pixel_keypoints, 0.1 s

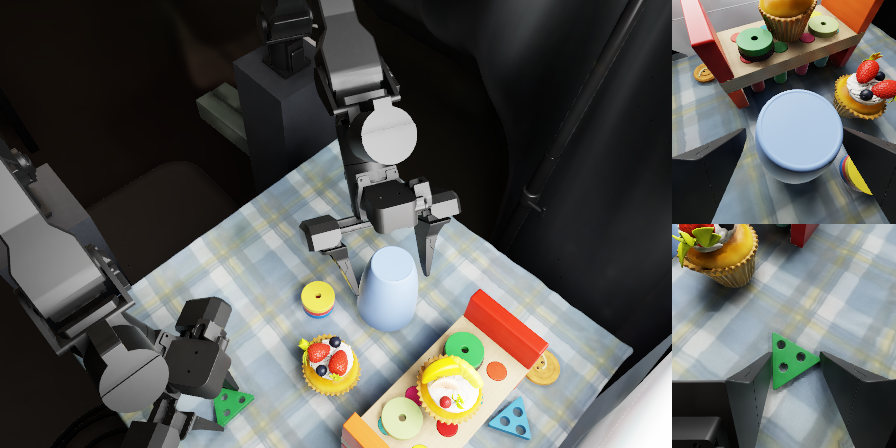R -132 209 657, 55 58 59, -25 80 -55, 41. L 66 63 690, 21 96 20, -95 24 -18, 86. Camera 673, 0 -57 -82

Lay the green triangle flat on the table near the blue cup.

R310699500395735497379803503 L535429495512589496594555496
